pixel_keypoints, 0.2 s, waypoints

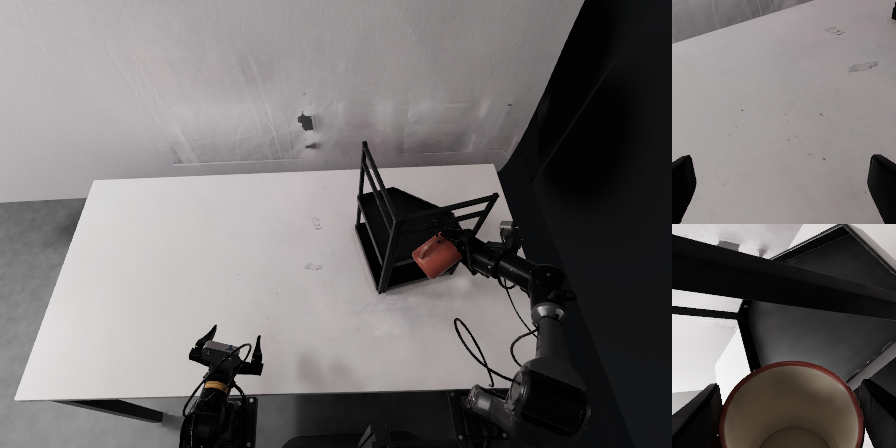R 283 48 931, -55 -34 77, 51 59 63, 80. L -239 269 925, 9 -56 82, 97 25 6, 100. Camera 1062, -2 -53 -85

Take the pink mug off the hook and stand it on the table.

R666552462616512492630548466
